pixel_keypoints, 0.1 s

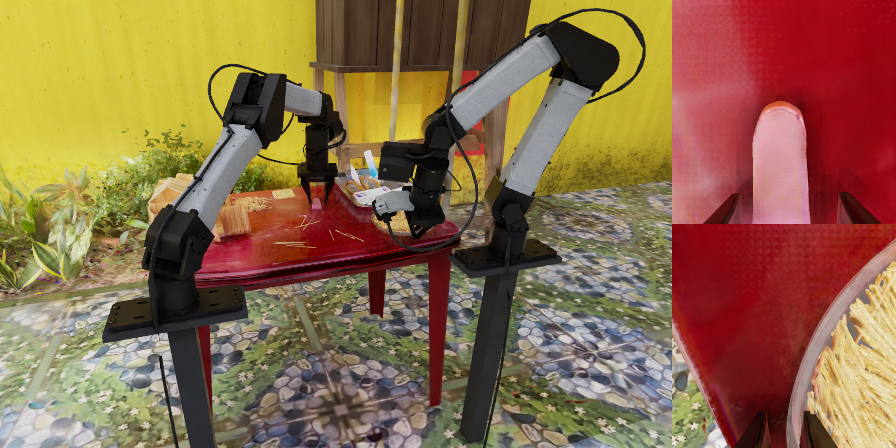R 173 16 895, -4 69 72, -13 -72 68, 15. L -49 -66 1086, -1 87 49, 100 -3 8, 38. Camera 395, 0 -92 -40

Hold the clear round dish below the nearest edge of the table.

R590452503580521504577507499 L481398500491462500473463501
